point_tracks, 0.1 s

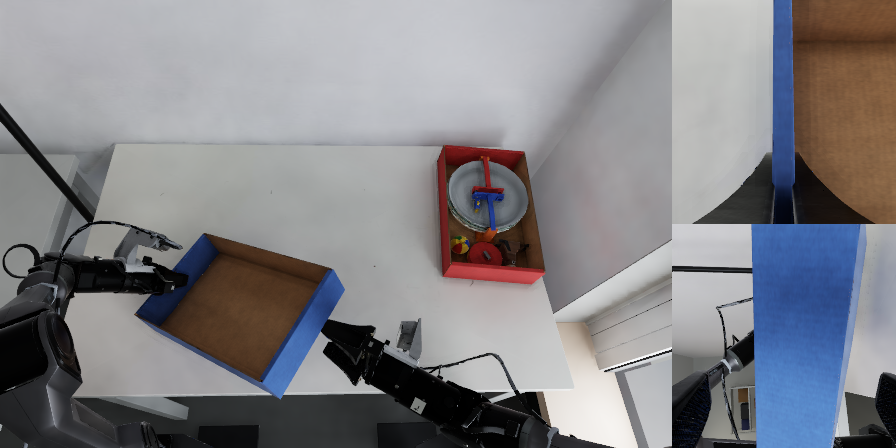R -6 178 647, -87 -39 29, 2 56 83, 93. L -310 110 839, 56 14 82, 80 16 -58, 9. Camera 850, 3 -48 -87
0: (404.9, 381.3, 0.613)
1: (331.1, 328.2, 0.601)
2: (332.9, 353.4, 0.694)
10: (118.8, 277.6, 0.742)
11: (182.7, 281.7, 0.831)
12: (174.1, 278.3, 0.848)

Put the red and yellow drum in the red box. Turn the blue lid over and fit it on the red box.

0: (402.6, 379.7, 0.612)
1: (327.8, 326.5, 0.603)
2: (331.7, 353.0, 0.696)
10: (118.8, 277.6, 0.742)
11: (181.4, 281.1, 0.834)
12: (175.4, 278.7, 0.845)
